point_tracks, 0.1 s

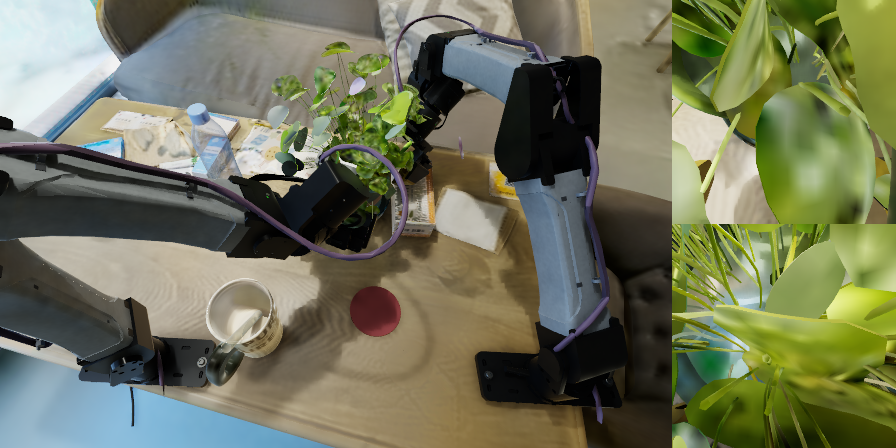R 95 -122 648, -62 69 36, -51 -71 48, 94. L 2 -22 577, 29 -19 94, 92 34 -21, 94. Camera 555, -1 -54 -84
0: (425.9, 115.7, 0.604)
1: (400.0, 182.3, 0.620)
2: (367.2, 147.1, 0.675)
10: (313.5, 224.7, 0.464)
11: (366.9, 222.5, 0.564)
12: (308.7, 201.5, 0.589)

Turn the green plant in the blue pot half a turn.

0: (426.6, 114.5, 0.601)
1: (401.4, 181.7, 0.618)
2: (367.9, 146.7, 0.673)
10: (312.1, 226.3, 0.464)
11: (364.9, 223.3, 0.565)
12: (306.3, 203.7, 0.589)
